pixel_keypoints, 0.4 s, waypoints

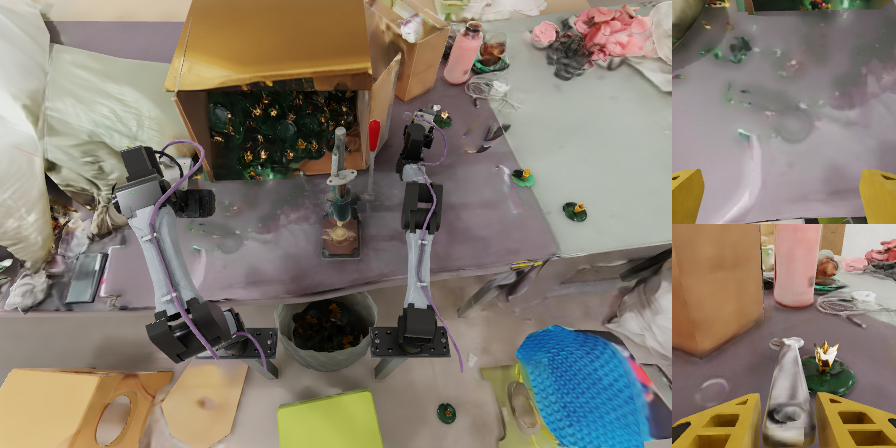R 313 -357 1255, 42 -75 51, 91 36 -22, 24. L -345 -49 845, -2 -3 100, 100 -1 2, 75. Camera 1002, 1 -49 -87

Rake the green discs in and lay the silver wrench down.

R575387517581351511586354516 L333467499378468499335468500
